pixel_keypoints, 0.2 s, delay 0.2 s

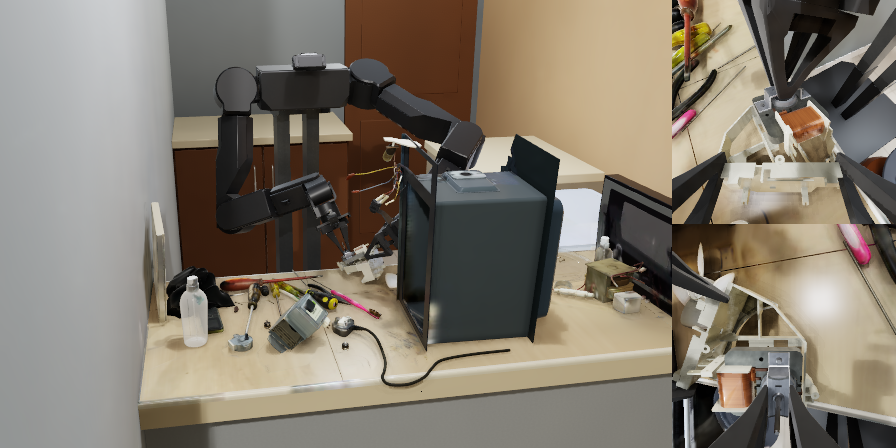R 25 70 1982, 41 91 1, -91 41 -4, 15. L 100 70 1957, -71 57 42, 30 -30 91, 85. Camera 816, 0 -94 -34

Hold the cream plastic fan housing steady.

R492483501514539501507544501 L570501500541530498532547502
